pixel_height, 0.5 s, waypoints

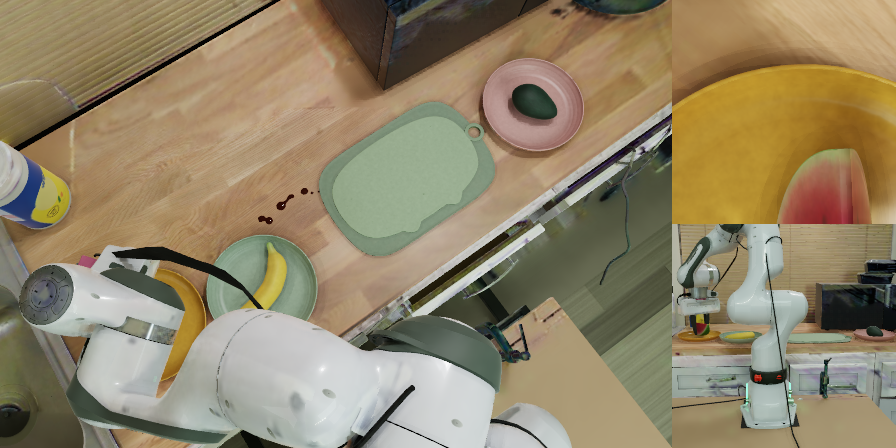R -323 959 82, 0 100 0, 30 0 95, 44. Camera 991, 0 97 25, 100 0 0

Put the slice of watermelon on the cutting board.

R182287097499507500493
